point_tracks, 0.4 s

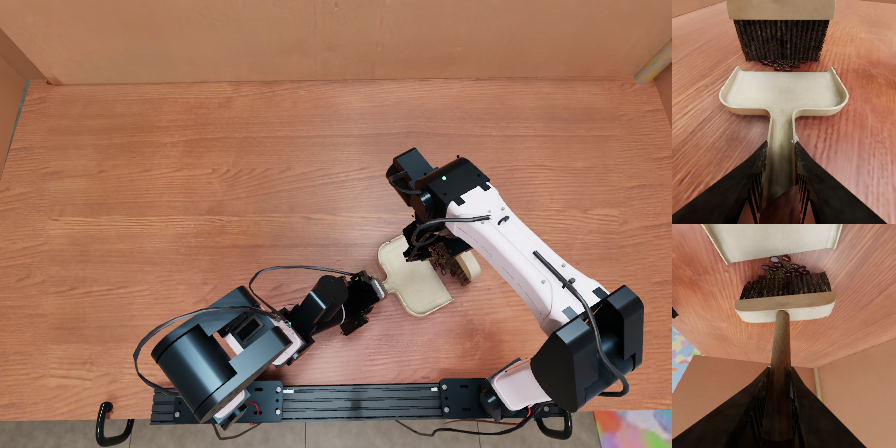R 238 4 763, 52 11 85, -36 -87 33, 20. L 74 146 878, 72 -16 67, 47 83 -31, 26. Camera 897, 0 -36 -93
0: (448.6, 218.5, 0.661)
1: (473.8, 236.2, 0.756)
2: (463.5, 216.7, 0.770)
10: (329.3, 311.8, 0.797)
11: (377.6, 304.5, 0.870)
12: (366.6, 285.0, 0.885)

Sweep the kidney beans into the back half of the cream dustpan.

0: (451.1, 218.9, 0.658)
1: (470.6, 233.1, 0.758)
2: (465.6, 223.2, 0.765)
10: (329.3, 311.8, 0.797)
11: (374.3, 298.8, 0.875)
12: (369.6, 290.3, 0.881)
